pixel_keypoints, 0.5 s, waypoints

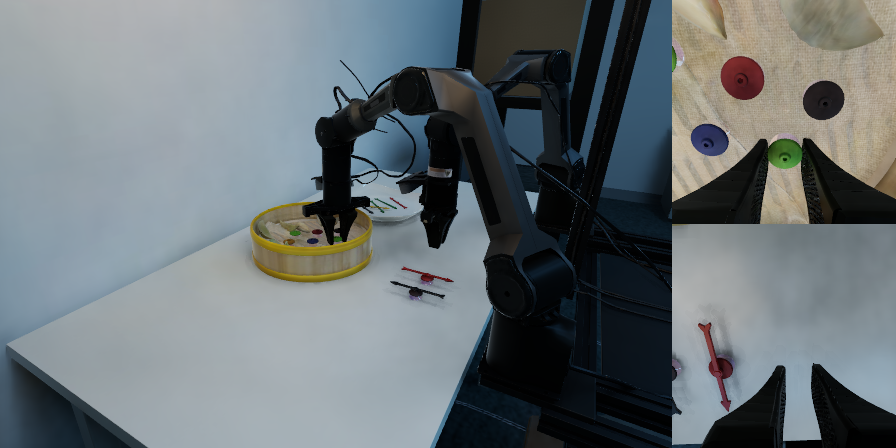R 201 31 817, 0 92 38, 57 -32 76, 20. L 1 27 863, 0 92 38, 92 -15 37, 23. Camera 399, 0 -92 -38

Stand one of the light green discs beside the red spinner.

R586399705577474700588468691 L523399457530484460513487461
